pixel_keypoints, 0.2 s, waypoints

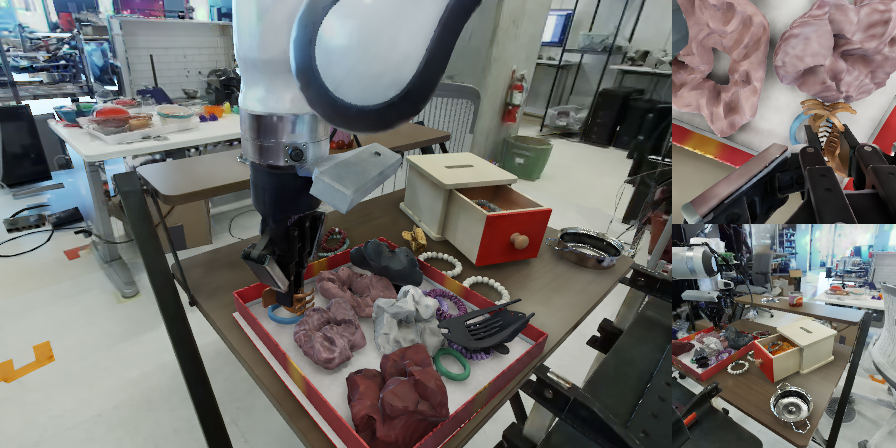R -55 81 470, -2 90 44, -44 38 -81, 19. Camera 336, 4 -89 -46

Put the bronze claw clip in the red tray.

R446468498460585517435621490
